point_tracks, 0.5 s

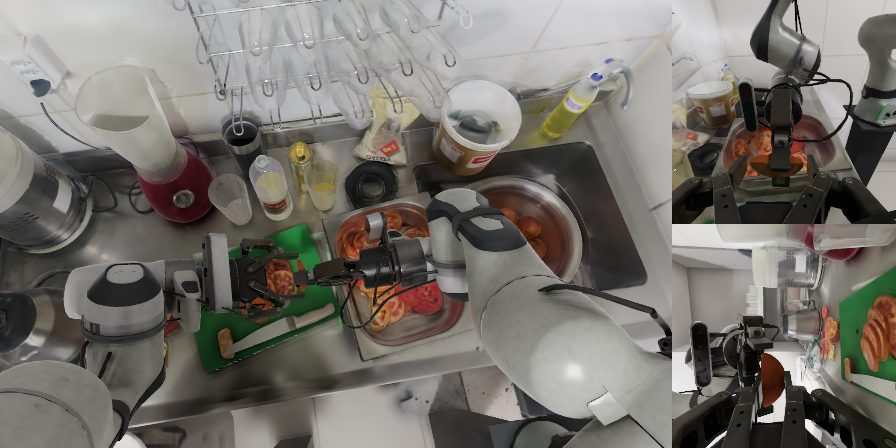R -65 103 760, -99 16 -1, 4 31 95, 26. L -69 96 751, 92 -1 40, 16 92 -35, 72. Camera 1207, 0 -35 -94
0: (364.8, 268.9, 0.762)
1: (299.5, 277.3, 0.739)
2: (302.4, 281.7, 0.782)
10: (231.4, 280.3, 0.702)
11: (301.4, 301.2, 0.735)
12: (295.0, 252.3, 0.767)

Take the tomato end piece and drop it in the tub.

0: (392.9, 260.1, 0.760)
1: (328.1, 267.1, 0.739)
2: (329.7, 272.4, 0.782)
10: (223.4, 281.9, 0.701)
11: (292.7, 292.9, 0.739)
12: (289.0, 263.2, 0.759)
